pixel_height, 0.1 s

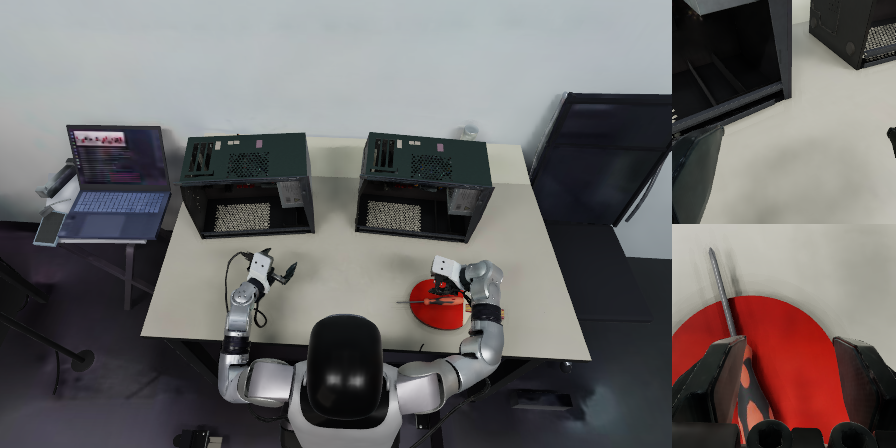R 273 961 471, -52 82 25, 29 -11 95, 42. L -139 931 530, 49 24 84, 86 4 -51, 80. Camera 1047, 1 82 57, 100 -1 0

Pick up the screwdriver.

R440291078487476472499
